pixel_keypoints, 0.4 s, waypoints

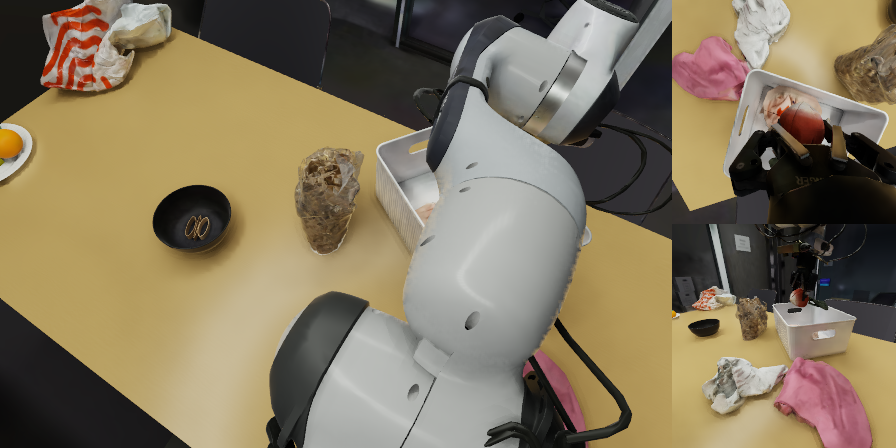R 253 -46 753, -19 58 79, -65 -68 35, 70. Camera 849, 0 -53 -85

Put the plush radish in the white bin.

R678410591653490584637461571
